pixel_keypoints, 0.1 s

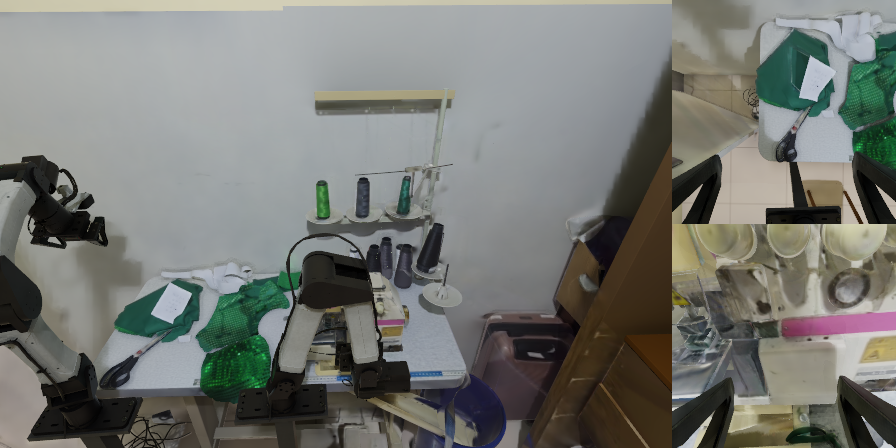R 56 323 976, -6 -22 97, 100 3 7, 75. L -631 46 885, -2 55 84, 100 -5 5, 98. Camera 886, -1 -86 -51

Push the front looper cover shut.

R525706473497666476540666477 L218487500
